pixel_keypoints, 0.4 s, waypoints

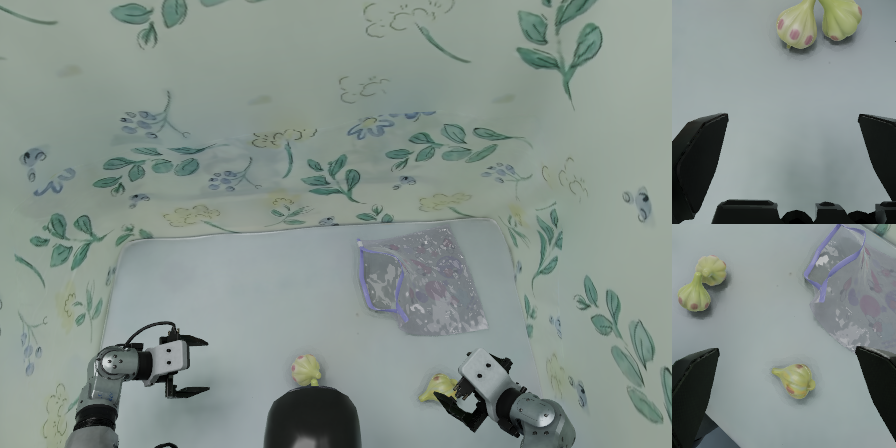R 198 250 779, -48 -11 87, 72 -62 32, 82. L -252 271 902, 74 20 64, 13 89 -44, 78. Camera 1070, -2 -48 -88

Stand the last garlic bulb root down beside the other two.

R679775500599762499640692501 L297720492363758492360676497
